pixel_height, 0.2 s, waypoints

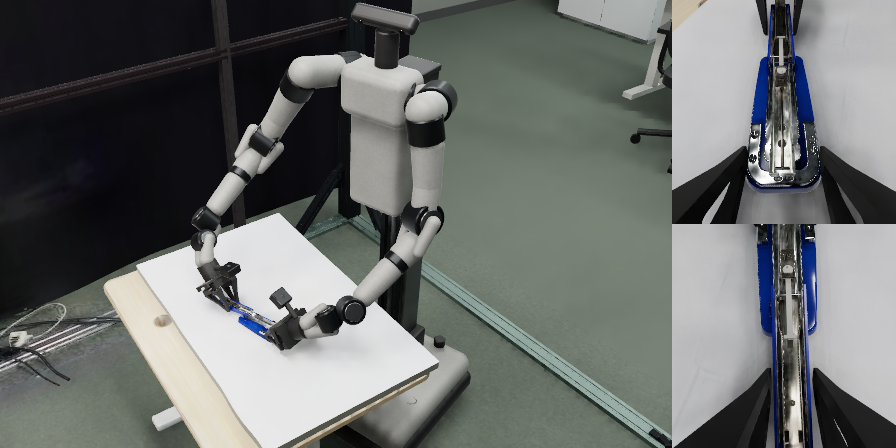R -283 1234 1414, 50 76 -41, -63 0 -78, 32. L -157 1238 1318, -65 57 51, 63 1 78, 56. Base. Camera 1255, 0 56 83, 100 0 0

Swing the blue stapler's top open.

R231303027500501500514 L276331017500500500460 B500500500
